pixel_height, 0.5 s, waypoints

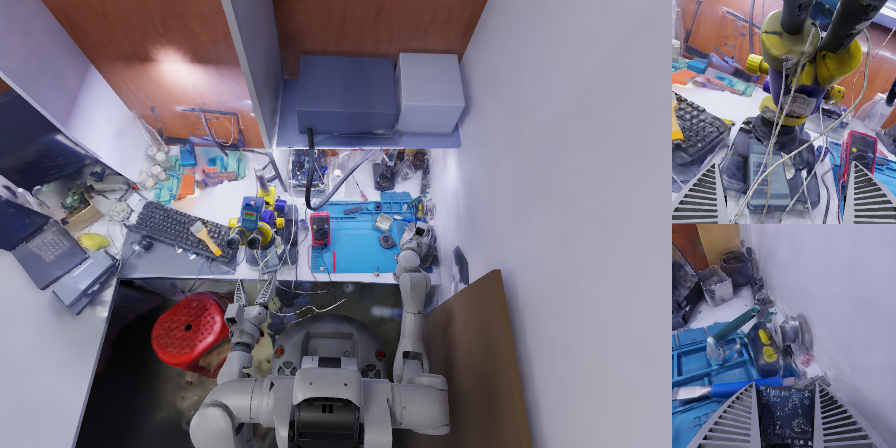R 364 1295 549, 36 61 71, 91 -6 -41, 54. L -254 1161 294, 3 37 93, 94 -32 10, 119. Camera 1338, 1 92 40, 100 -1 0

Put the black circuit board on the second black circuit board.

R420228041500500500459 L257280177500500500499
